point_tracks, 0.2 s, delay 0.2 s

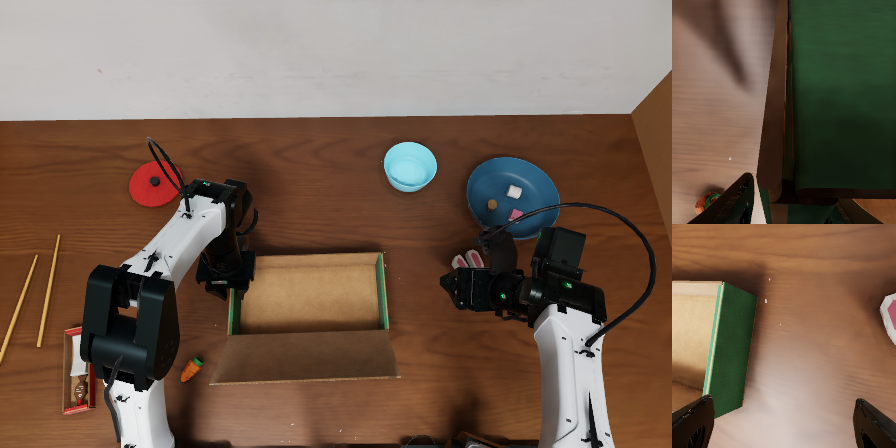R 220 102 773, -42 -3 90, 90 3 43, 68. L -200 138 864, 0 72 69, 100 -4 3, 29. Camera 896, 1 -41 -91
0: (515.3, 294.0, 0.665)
1: (441.1, 282.6, 0.755)
2: (480.1, 281.4, 0.792)
10: (223.2, 252.9, 0.782)
11: (246.9, 293.9, 0.865)
12: (221.5, 294.9, 0.864)

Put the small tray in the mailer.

0: (532.3, 328.6, 0.727)
1: (466.3, 297.4, 0.823)
2: (513.2, 283.0, 0.842)
10: (185.7, 249.6, 0.678)
11: (221.8, 289.7, 0.771)
12: (186.8, 292.0, 0.769)
